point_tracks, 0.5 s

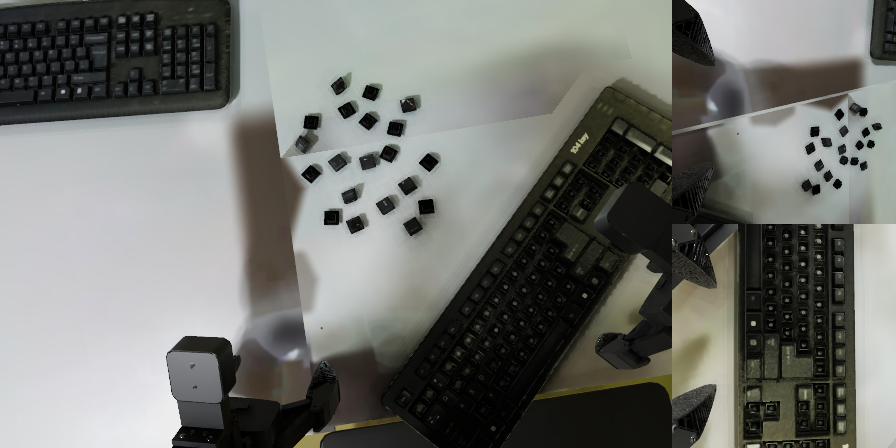R 316 88 818, -9 15 98, 61 -78 17, 92. L -58 147 816, 24 -37 90, 97 2 -25, 92. Camera 865, -7 -26 -96
0: (683.3, 298.7, 0.700)
1: (595.3, 345.5, 0.808)
2: (650.4, 264.3, 0.828)
10: (245.4, 425.0, 0.708)
11: (332.9, 360.9, 0.802)
12: (235.4, 354.6, 0.830)

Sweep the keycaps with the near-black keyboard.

0: (673.8, 310.1, 0.702)
1: (589.3, 354.8, 0.811)
2: (644.9, 273.5, 0.829)
10: (235.3, 411.9, 0.711)
11: (324.5, 353.1, 0.806)
12: (227.7, 343.8, 0.833)
